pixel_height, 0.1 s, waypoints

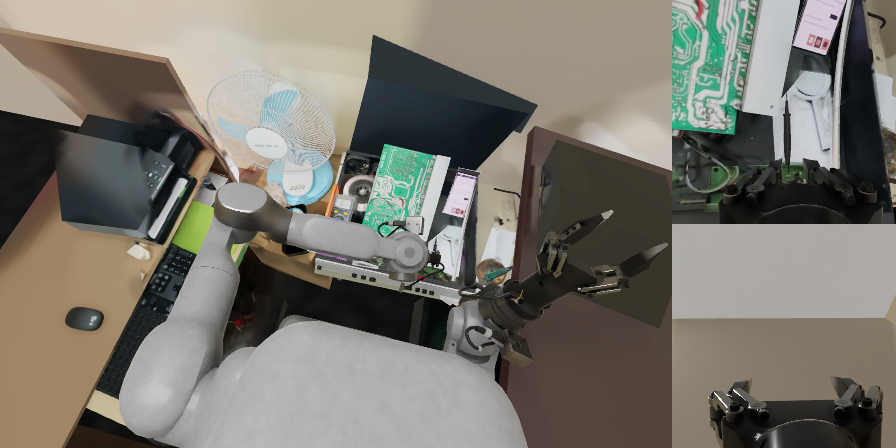R 382 408 151, 42 -84 35, 88 28 -38, 88. L 275 956 268, 45 87 20, 89 -41 -20, 22. Camera 1028, 0 93 37, 100 0 0

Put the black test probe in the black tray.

R634231620500500500500 L431260061500500500499
